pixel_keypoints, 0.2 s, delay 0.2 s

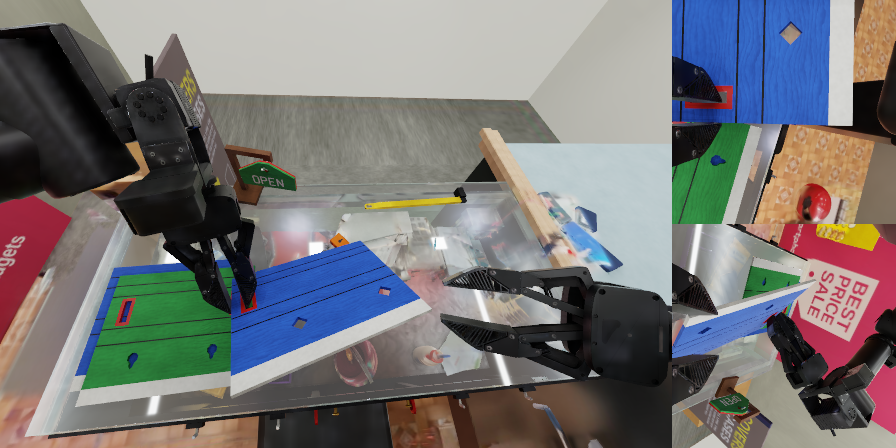R 135 91 280, -93 -6 36, 8 -99 6, 36. L -145 108 349, 11 89 44, -93 25 -28, 18. Camera 656, 7 -50 -86

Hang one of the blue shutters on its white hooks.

R749652489613653492616585491 L373501496391616502409606491
